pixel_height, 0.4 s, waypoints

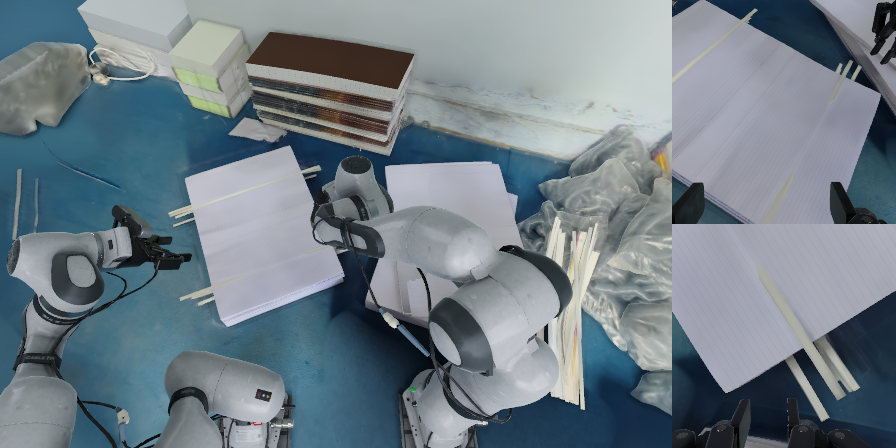R 15 1049 503, -8 99 -8, 20 9 98, 31. L -408 906 415, 54 75 39, 75 -21 -63, 89. Camera 1237, 0 88 47, 100 1 0

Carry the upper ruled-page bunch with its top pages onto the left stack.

R398233196493538506499 L247235291478486490500
